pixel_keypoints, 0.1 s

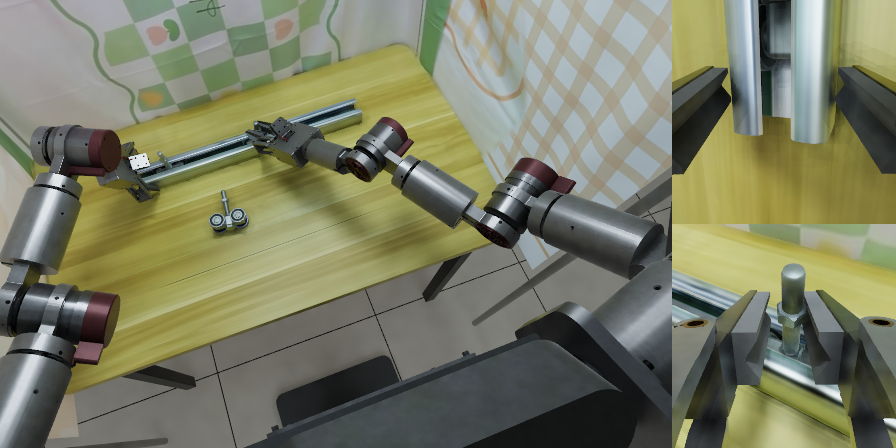R -182 -214 1053, -65 -32 69, 66 -69 30, 19. L -430 -111 1054, 3 2 100, 34 94 -3, 59. Camera 954, 0 -39 -92

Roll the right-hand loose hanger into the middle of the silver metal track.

R448377498414369499422355497 L289417500319450500310406500
